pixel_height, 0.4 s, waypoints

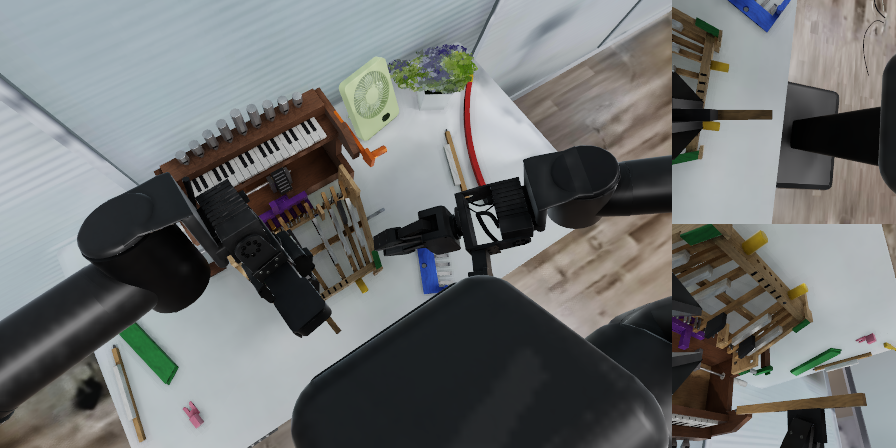R 90 633 165, -84 53 -10, -54 -84 8, 28. L -46 577 72, 33 91 -26, -76 9 -64, 9. Camera 848, 0 95 31, 100 0 0

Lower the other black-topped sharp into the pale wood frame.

R420220189507495470501 L306277277493453519491
